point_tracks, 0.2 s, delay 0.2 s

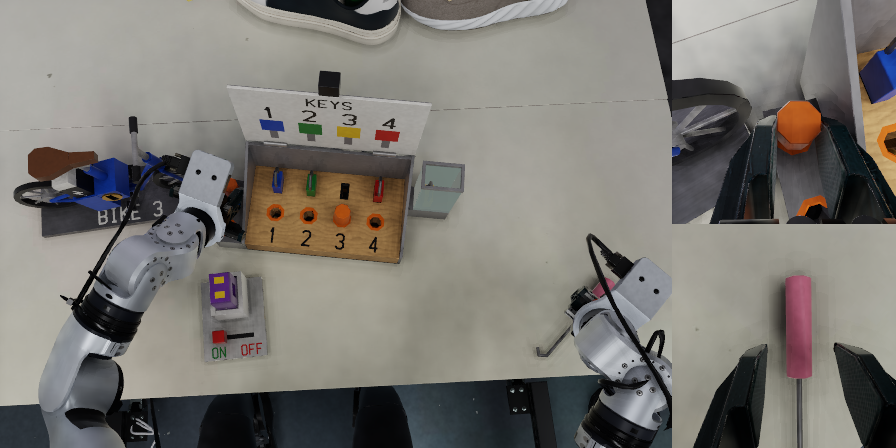R 340 107 792, 34 -13 93, 73 67 -17, 39. L -143 -47 821, 25 -47 85, 93 34 -9, 20. Camera 835, 0 -27 -96
0: (603.1, 333.6, 0.680)
1: (578.2, 290.7, 0.797)
2: (614.4, 321.9, 0.787)
10: (190.5, 231.9, 0.719)
11: (244.3, 194.4, 0.819)
12: (217.4, 184.5, 0.823)

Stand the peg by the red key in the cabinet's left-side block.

0: (602.4, 326.3, 0.706)
1: (578.0, 285.4, 0.823)
2: (613.8, 316.0, 0.813)
10: (190.4, 231.8, 0.720)
11: (248.5, 195.9, 0.819)
12: (213.1, 182.8, 0.824)
